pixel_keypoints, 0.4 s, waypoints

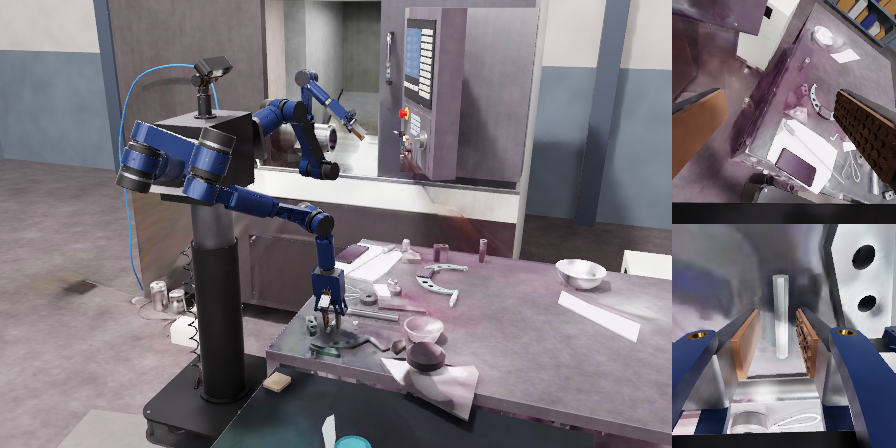R -11 282 1698, 7 85 51, -94 -12 32, 27. L 107 -333 2261, 72 69 -5, -1 -6 -100, 75. Camera 866, 0 -94 -34

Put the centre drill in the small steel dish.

R492596501499646503493645498 L505338500
